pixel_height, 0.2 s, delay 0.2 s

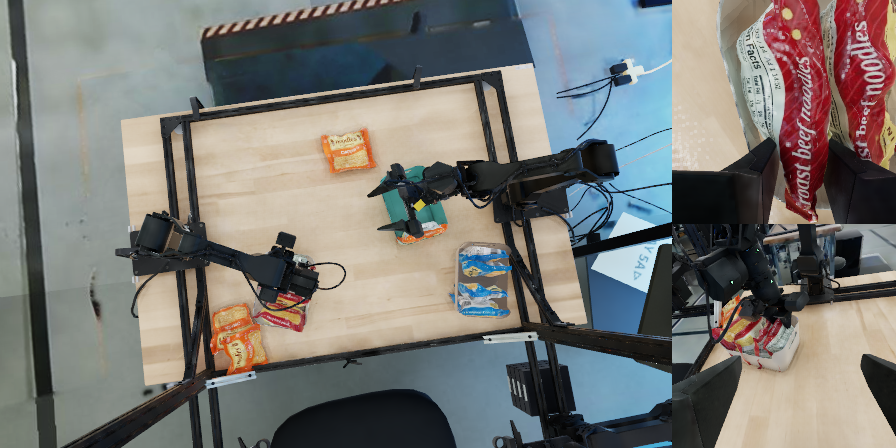R 99 1196 208, -88 37 -29, -24 18 95, 79. L -146 1365 99, 0 98 19, -31 18 -94, 23. Camera 1448, 0 99 15, 100 0 0

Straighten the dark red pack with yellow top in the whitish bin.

R378212252500500500501 L280262082501500500515
